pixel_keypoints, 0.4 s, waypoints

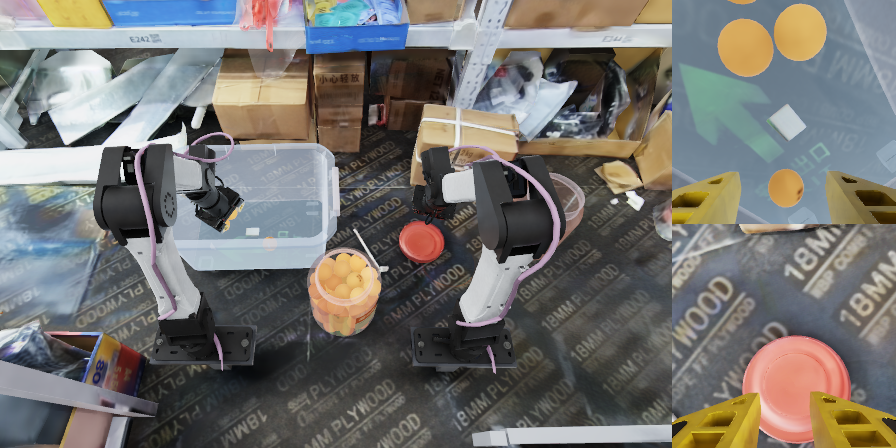R 241 -44 1020, 10 10 99, 97 22 -11, 26. L -274 -19 1034, 14 31 94, 55 -81 18, 44. Camera 1011, 0 -50 -86

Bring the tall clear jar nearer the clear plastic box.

R680436372650448389673453387 L376464500402476499390502501
